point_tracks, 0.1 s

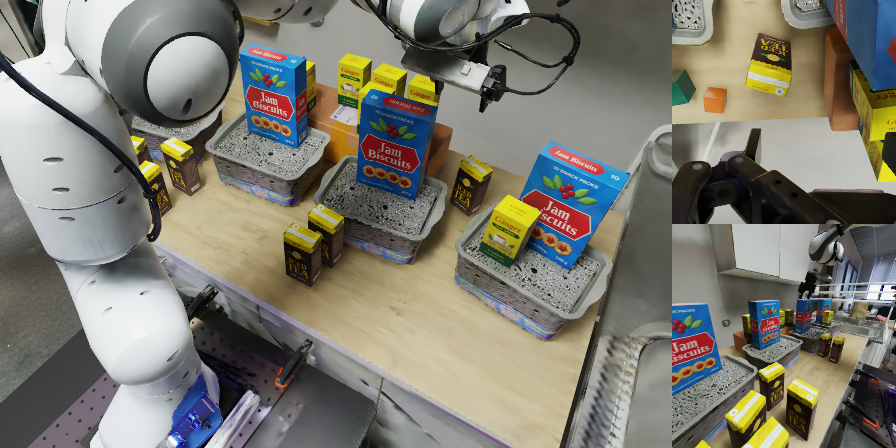R 234 -232 893, 18 45 87, -80 -46 40, 88. Camera 790, 2 -68 -73
0: (464.5, 51.1, 0.788)
1: (487.4, 110.8, 0.871)
2: (435.5, 90.5, 0.915)

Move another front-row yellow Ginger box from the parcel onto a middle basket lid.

0: (453.2, 38.4, 0.830)
1: (473.9, 99.1, 0.911)
2: (422.8, 82.2, 0.951)
